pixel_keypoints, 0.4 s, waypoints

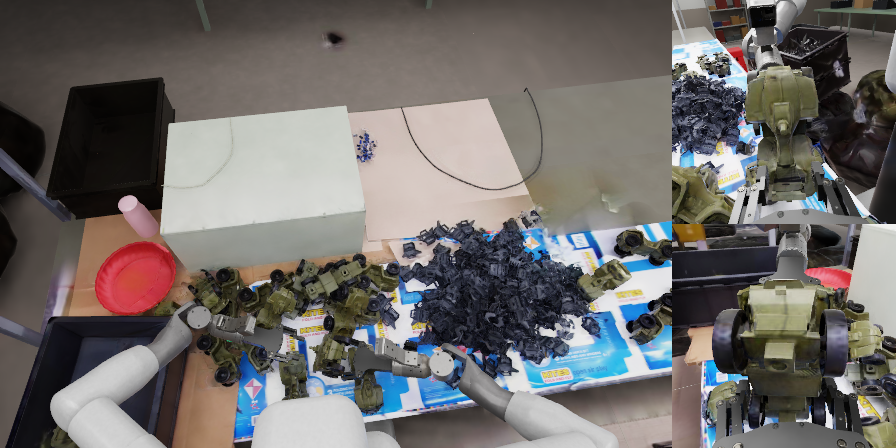R 8 342 1094, -97 -1 25, 14 -87 48, 67. L -98 316 1093, 96 27 0, -24 85 -47, 42. Camera 1352, -1 -49 -87

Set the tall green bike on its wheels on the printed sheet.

R550706500502714509504686491 L444674499485714498492674501
